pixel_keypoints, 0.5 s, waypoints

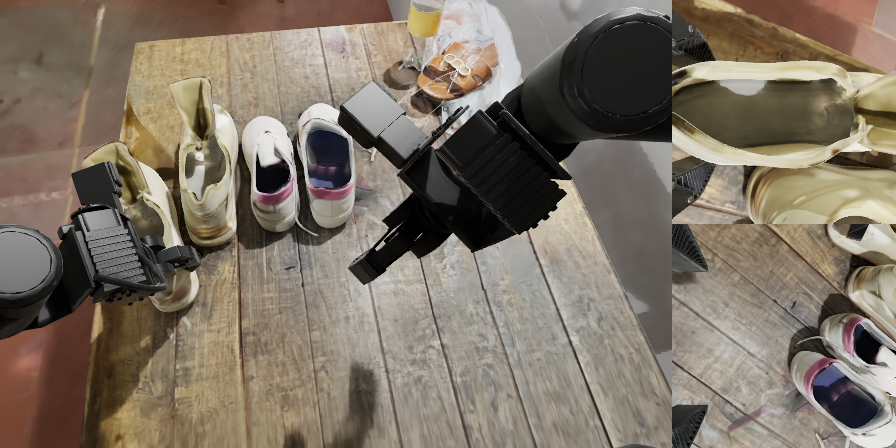R 68 17 568, -22 26 94, 69 -64 34, 108. L -269 79 702, -12 20 97, 90 -38 19, 77. Camera 714, 0 -46 -89

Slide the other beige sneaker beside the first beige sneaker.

R592480500519571500585473500 L285509539338518528288537540
